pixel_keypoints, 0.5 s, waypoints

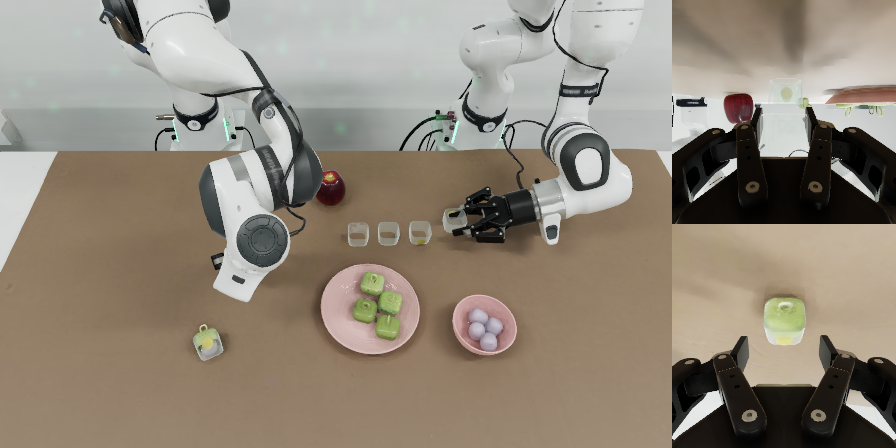R -181 59 949, -24 11 97, -91 32 -26, 68. L 267 -1 1037, -93 24 28, 3 80 -59, 44. Camera 880, 2 -59 -81

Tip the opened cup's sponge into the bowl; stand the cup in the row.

R417546520434539518391563517 L671486512617516518614494504
